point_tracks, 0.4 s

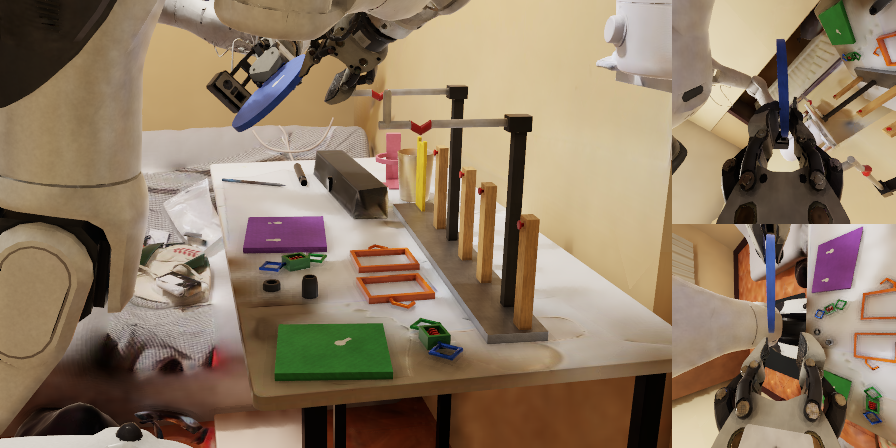R -26 -195 1113, -58 42 70, 77 55 32, 41. L -92 -221 1245, 2 51 -86, 66 64 39, 11. Camera 445, 0 -96 -29
0: (371.0, 30.0, 1.029)
1: (299.8, 67.9, 1.104)
2: (334.4, 94.6, 1.123)
10: (278.8, 53.8, 1.349)
11: (282.6, 86.6, 1.251)
12: (268.6, 72.3, 1.239)

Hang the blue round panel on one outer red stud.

0: (371.3, 29.9, 1.029)
1: (300.3, 68.0, 1.104)
2: (334.5, 94.3, 1.122)
10: (292.6, 56.9, 1.332)
11: (286.5, 95.5, 1.239)
12: (276.4, 87.2, 1.233)
